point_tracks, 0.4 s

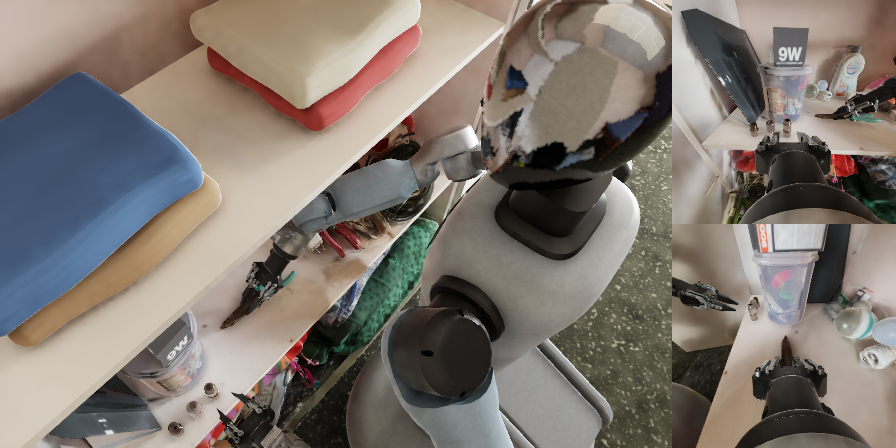R -222 206 1203, -56 80 22, -69 -60 41, 27. L -229 376 1030, -69 -21 69, 63 -64 43, 41. Camera 1124, 0 -56 -83
0: (271.7, 269.8, 1.176)
1: (251.7, 314.2, 1.193)
2: (239.9, 301.5, 1.213)
10: (260.3, 431.9, 0.947)
11: (237.5, 391.6, 1.043)
12: (216.3, 414.9, 1.017)

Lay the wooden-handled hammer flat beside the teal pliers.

0: (272.4, 269.4, 1.176)
1: (254.3, 315.9, 1.190)
2: (238.8, 299.1, 1.215)
10: (260.5, 431.8, 0.947)
11: (237.7, 391.5, 1.044)
12: (216.4, 414.9, 1.017)
